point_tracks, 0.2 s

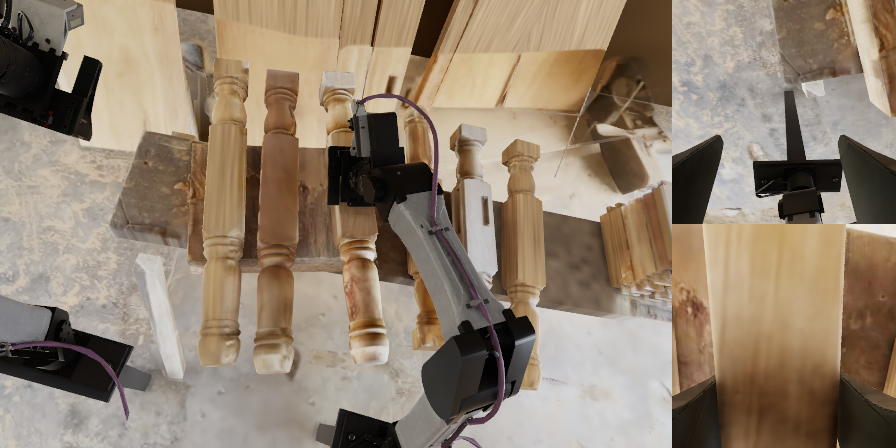R 27 -60 807, -21 -18 96, 98 0 21, 66. L -388 -145 588, -5 -2 100, 95 32 6, 87. Camera 850, 21 -39 -90
0: (368.1, 200.9, 0.692)
1: (328.2, 192.2, 0.798)
2: (372.2, 192.9, 0.816)
10: (-11.1, 95.1, 0.468)
11: (93.0, 132.2, 0.591)
12: (16.8, 106.3, 0.584)

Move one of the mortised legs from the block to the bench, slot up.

0: (372.5, 193.2, 0.670)
1: (342.0, 179.8, 0.778)
2: (365.7, 180.5, 0.787)
10: (-11.1, 95.1, 0.468)
11: (93.0, 132.1, 0.591)
12: (16.8, 106.2, 0.584)
